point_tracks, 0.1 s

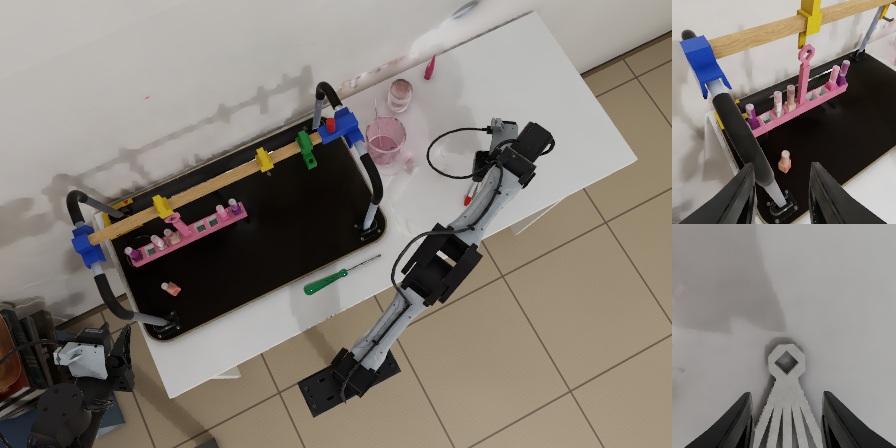R 347 -132 1272, 4 -17 99, 100 7 -3, 41. L -368 179 937, 7 -74 67, 100 8 -2, 33. Camera 1249, 0 -26 -97
0: (502.8, 169.4, 1.154)
1: (475.8, 164.7, 1.273)
2: (502.9, 166.6, 1.271)
10: (88.8, 400.1, 0.856)
11: (130.9, 333.1, 0.936)
12: (99.1, 330.5, 0.937)

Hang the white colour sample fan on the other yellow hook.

0: (501.9, 169.1, 1.161)
1: (475.2, 164.1, 1.280)
2: (502.1, 166.0, 1.278)
10: (88.8, 400.1, 0.856)
11: (131.1, 333.1, 0.937)
12: (98.9, 330.5, 0.937)
